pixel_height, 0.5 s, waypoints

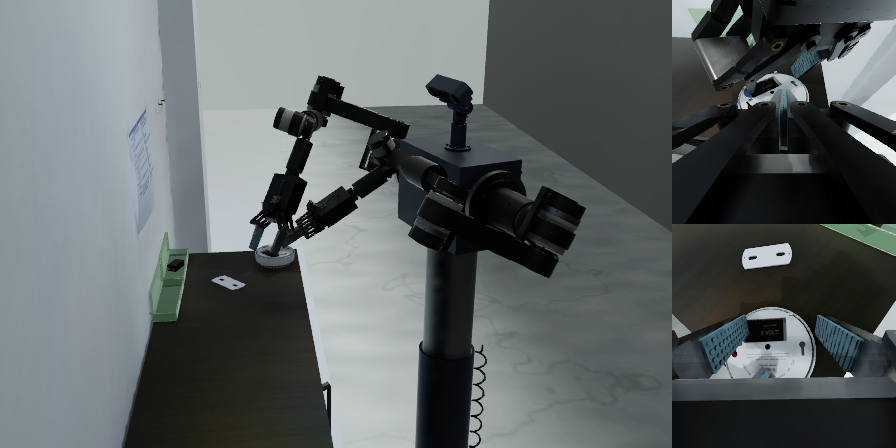R -187 755 1869, -34 81 -48, -71 12 70, 75. L -132 741 1898, -82 53 -20, -23 0 97, 0. Base. Head 0 40. Camera 793, 0 34 94, 100 0 0

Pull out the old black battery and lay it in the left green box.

R264248042501499501490 L285241052500500500500 B500500501
